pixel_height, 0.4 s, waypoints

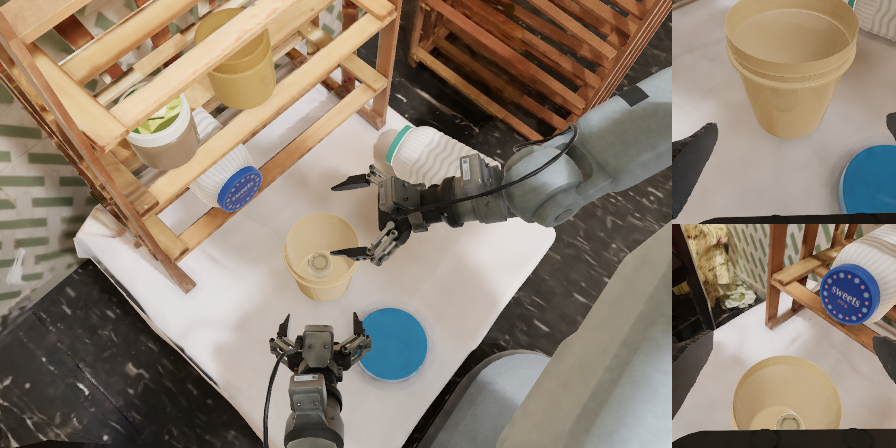R -7 777 355, -89 44 5, 1 -9 100, 100. L -22 906 252, 2 58 82, 100 -6 2, 100. Camera 1057, 0 91 41, 100 0 0

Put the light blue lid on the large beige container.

R382251192504453480501 L340357104488556509501
